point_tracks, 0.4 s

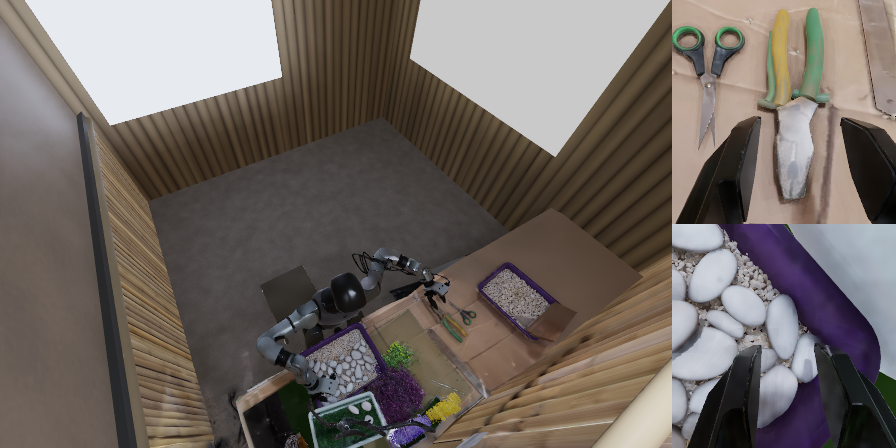R -35 671 1216, 48 71 51, -26 67 -69, 28. L 475 367 1422, 48 87 9, -80 47 -37, 46. Camera 1433, 0 -60 -80
0: (311.3, 382.1, 1.155)
1: (328.9, 389.7, 1.233)
2: (325.4, 402.6, 1.200)
10: (428.2, 282.0, 1.411)
11: (435.2, 308.7, 1.410)
12: (444.9, 300.4, 1.434)

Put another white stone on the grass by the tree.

0: (311.0, 382.3, 1.155)
1: (328.4, 390.0, 1.234)
2: (324.9, 402.6, 1.201)
10: (428.2, 282.0, 1.411)
11: (435.2, 308.7, 1.410)
12: (444.9, 300.5, 1.434)
